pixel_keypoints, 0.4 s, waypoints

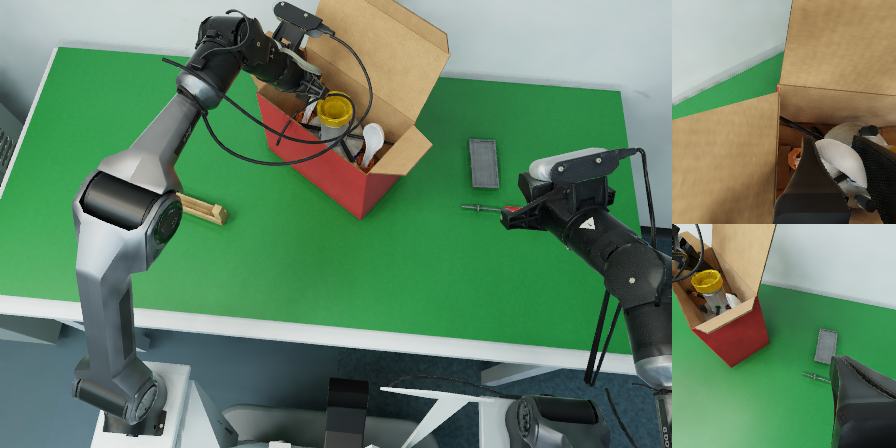R 262 -56 682, -22 -51 83, 97 -24 11, 0. L -43 -237 848, 41 -1 91, 78 53 -34, 34. Camera 861, 0 -38 -93

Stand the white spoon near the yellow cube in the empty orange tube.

R748507496 L440265507491309505460282510
